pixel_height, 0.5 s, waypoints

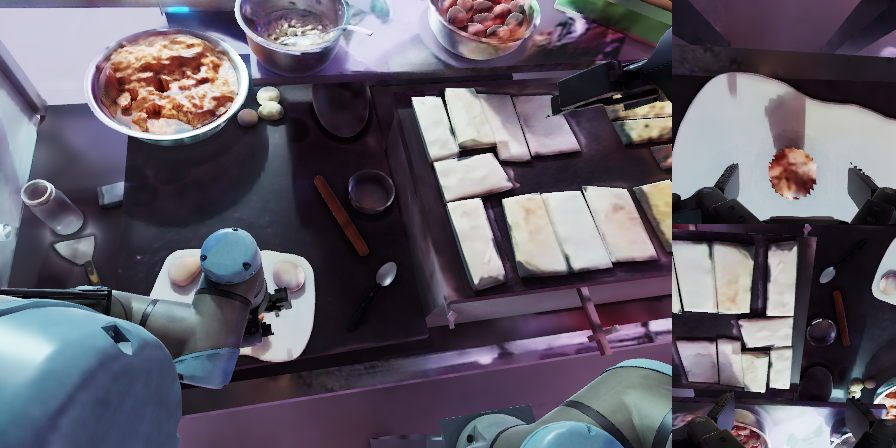R 316 343 338, -8 89 45, -98 0 -18, 88. L -96 828 213, 0 100 0, -98 0 -20, 88. Camera 1056, 7 89 45, 100 -8 0

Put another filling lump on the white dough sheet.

R589104713500500500501 L251312257500500500500
